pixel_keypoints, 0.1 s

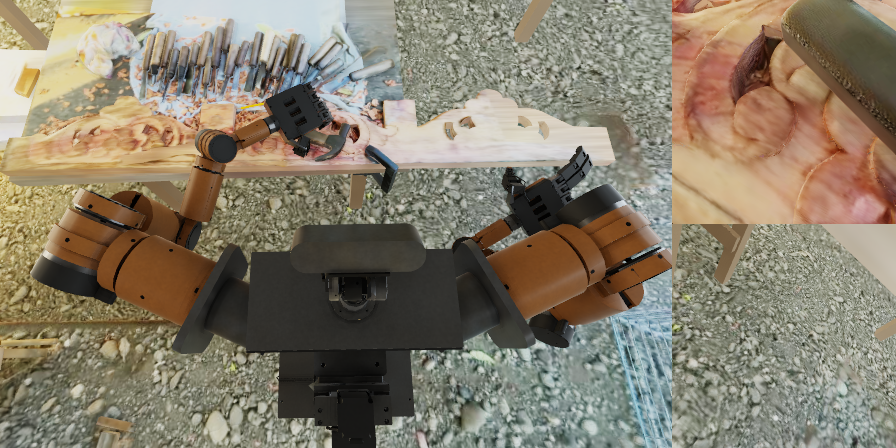R 581 -152 1105, 1 -56 83, -100 -1 1, 150, tips -94 -46 167, -184 -207 116, -160 -231 111, -37 -91 43, -19 -109 35. L -85 -285 1159, -12 22 97, 34 -91 25, 65, tips -94 71 151, -114 138 154, -89 157 153, -37 90 43, -18 109 36. Camera 1037, -1 -32 -95

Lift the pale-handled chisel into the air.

Rt500500500i500500500m500500500r500500499l500500499 L475328481477343482468373484t500500500i500500500m501499500r500500499l500500500
